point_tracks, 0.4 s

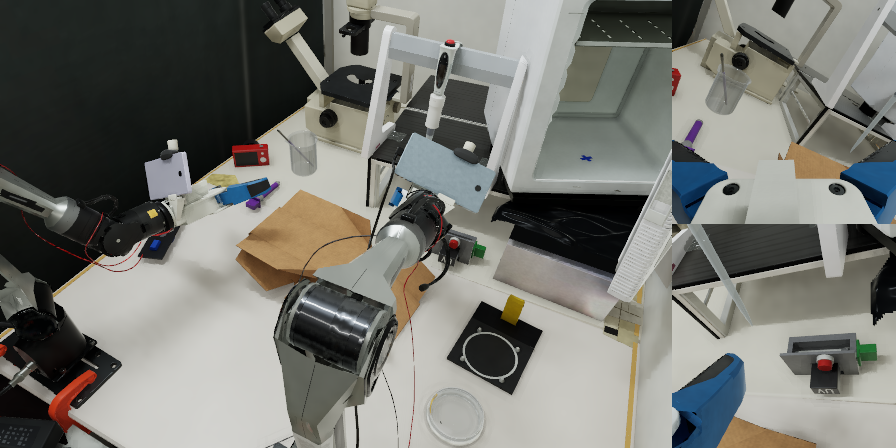R 150 -41 947, 14 -18 97, 89 45 -5, 50. L -179 -82 1033, 66 -44 62, 67 -3 -74, 27. Camera 820, -1 -72 -69
0: (417.3, 212.2, 0.830)
1: (399.4, 193.7, 0.948)
2: (433.4, 210.6, 0.945)
10: (199.3, 208.4, 0.959)
11: (254.2, 182.8, 1.016)
12: (241.6, 184.8, 1.051)

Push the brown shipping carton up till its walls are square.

0: (420.1, 205.2, 0.833)
1: (389.5, 189.4, 0.947)
2: (420.2, 208.8, 0.956)
10: (202.6, 223.6, 0.919)
11: (261.4, 197.7, 0.971)
12: (251.3, 203.8, 1.008)
